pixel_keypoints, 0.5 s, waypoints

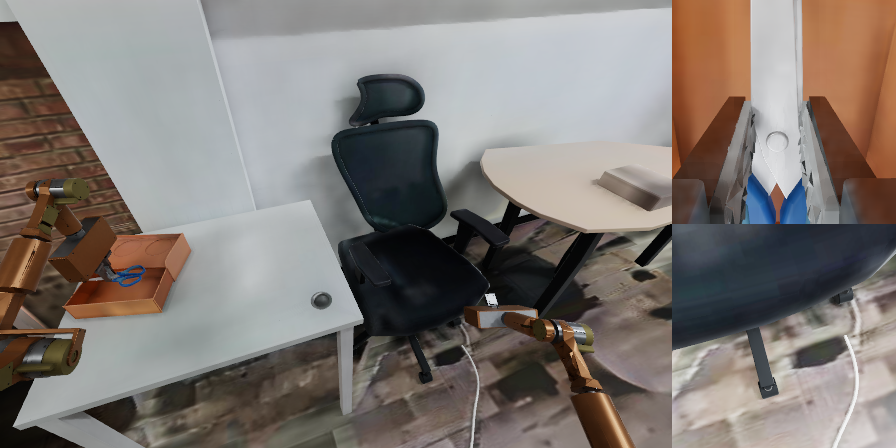R 447 265 898, 2 14 99, 100 -3 -2, 84. L -633 143 811, 2 76 65, -10 -64 76, 11. Base. Camera 714, -2 -77 -64

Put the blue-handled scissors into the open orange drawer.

R664638500627629500660627500 L257542525281582518279590529 B500500500
